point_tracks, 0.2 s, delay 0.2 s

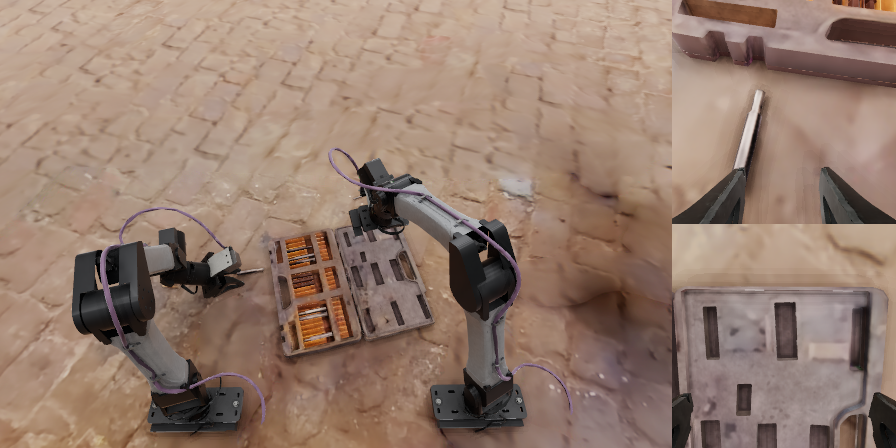R 104 1 986, -7 26 96, 97 -21 13, 90. L -265 143 982, 68 18 71, 37 75 -55, 38. Camera 933, 0 -56 -83
0: (383.4, 210.9, 0.870)
1: (355.2, 228.5, 0.979)
2: (394.2, 219.9, 0.993)
10: (194.4, 273.5, 0.897)
11: (239.7, 286.5, 0.966)
12: (234.9, 268.4, 0.998)

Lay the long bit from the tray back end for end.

0: (383.6, 211.2, 0.870)
1: (355.5, 228.8, 0.979)
2: (394.5, 220.2, 0.992)
10: (211.7, 258.8, 0.867)
11: (246.4, 265.9, 0.973)
12: (228.4, 258.6, 0.990)
